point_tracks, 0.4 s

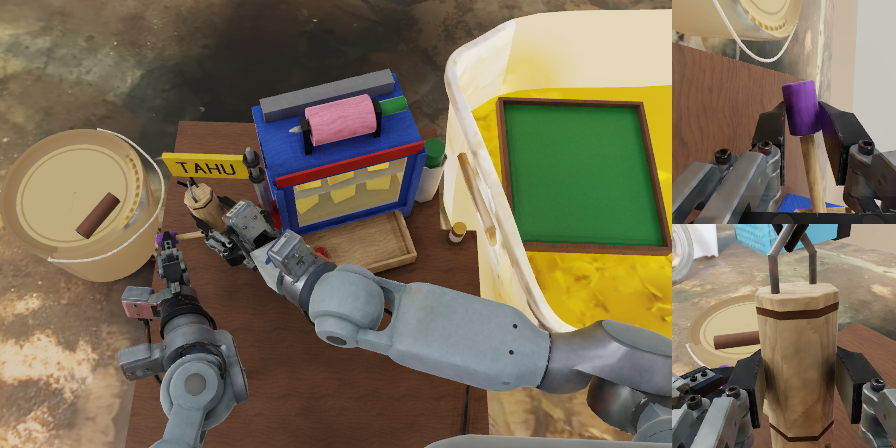R -201 -25 907, -73 -44 52, 64 -71 29, 40. L -271 28 956, -33 -63 71, -2 -74 -67, 21. Camera 969, 0 -40 -92
0: (256.5, 243.7, 0.844)
1: (191.0, 221.9, 0.898)
2: (218.5, 194.4, 0.916)
10: (178.8, 294.1, 0.871)
11: (165.7, 232.0, 0.942)
12: (171.1, 250.3, 0.970)

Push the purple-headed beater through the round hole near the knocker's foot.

0: (251.6, 250.7, 0.842)
1: (194.5, 221.0, 0.901)
2: (203.5, 211.6, 0.907)
10: (190.5, 290.8, 0.868)
11: (181.3, 232.1, 0.946)
12: (183.7, 241.0, 0.959)
